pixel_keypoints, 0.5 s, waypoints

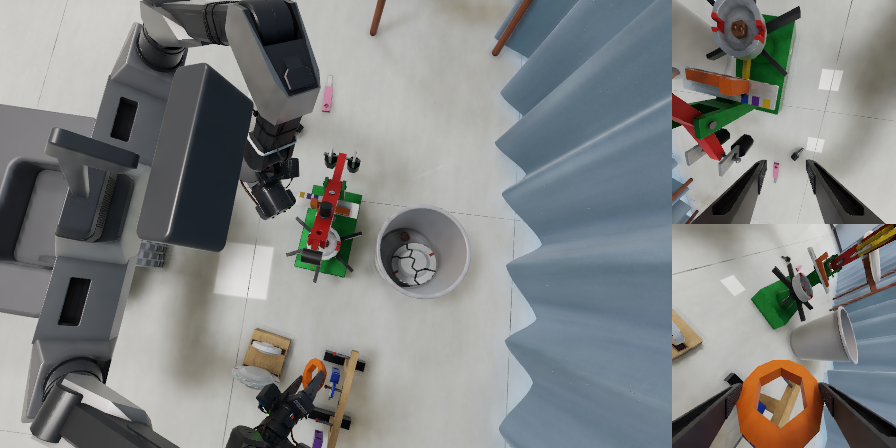R -61 351 790, 46 -44 77, 64 -44 -63, 73. L -128 -128 819, 15 -13 98, -99 2 15, 39. Camera 1080, 0 -16 -99

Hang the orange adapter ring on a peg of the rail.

R423849577459794541464783574 L411498541429476529448496526
